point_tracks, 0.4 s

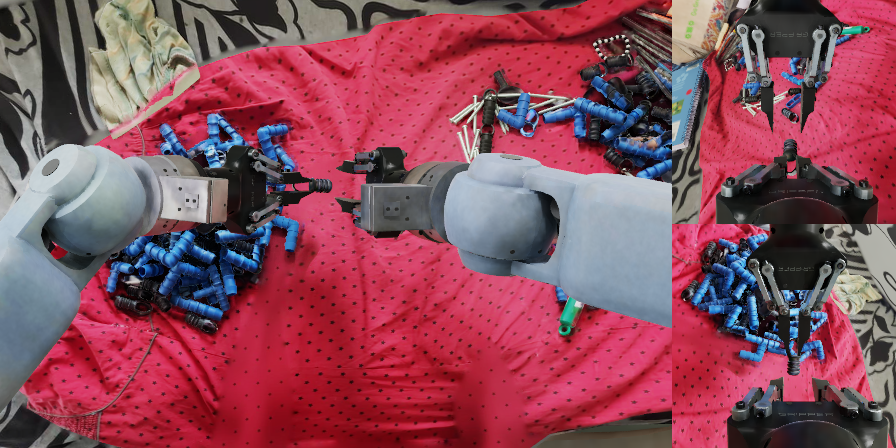R 6 -44 1043, -44 -12 89, 2 -99 -13, 31. L -33 -43 1054, 63 -7 77, -4 99 12, 11. Camera 1107, 0 -34 -94
0: (395.3, 194.4, 0.936)
1: (341.2, 207.2, 1.046)
2: (342.2, 161.3, 1.039)
10: (230.3, 190.9, 0.962)
11: (306.5, 199.8, 1.056)
12: (307.5, 172.7, 1.052)

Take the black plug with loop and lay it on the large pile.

0: (433.4, 167.6, 0.945)
1: (380.7, 196.6, 1.055)
2: (374.6, 151.2, 1.052)
10: (178.0, 194.1, 0.953)
11: (256.9, 202.6, 1.049)
12: (257.2, 184.8, 1.048)
